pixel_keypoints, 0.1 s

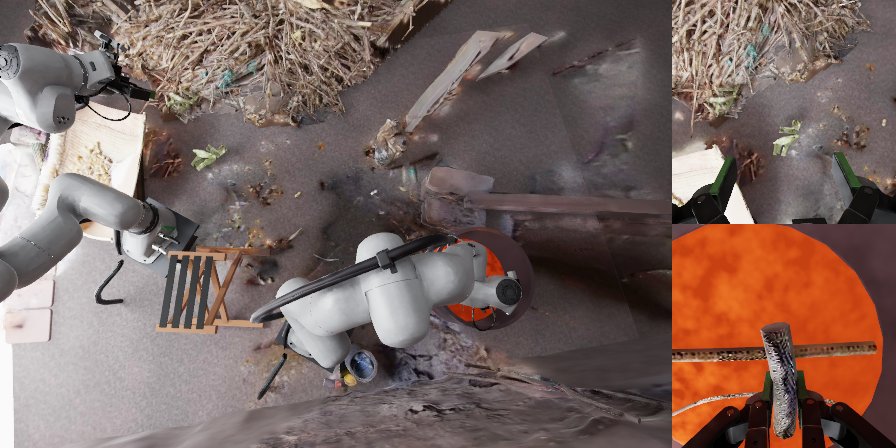R 493 236 1178, 13 17 98, 23 95 -20, 24. L -581 -407 972, 23 -25 94, 88 47 -9, 91. Camera 1424, 0 -21 -98

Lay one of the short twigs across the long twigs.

R647600505636595502638603506
